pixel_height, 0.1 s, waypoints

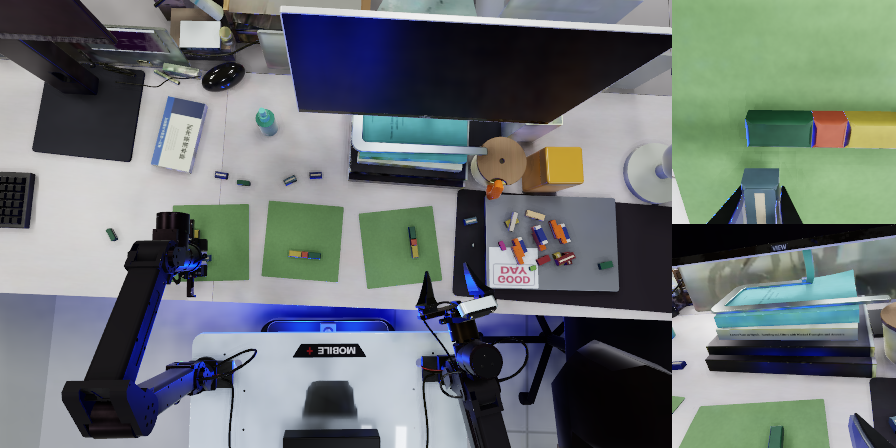R 260 803 -28, -21 8 97, 97 16 19, 88. L -299 921 3, 2 100 0, -2 0 100, 14. Camera 958, 3 100 9, 100 -3 0

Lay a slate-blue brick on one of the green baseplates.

L206257020500501500486
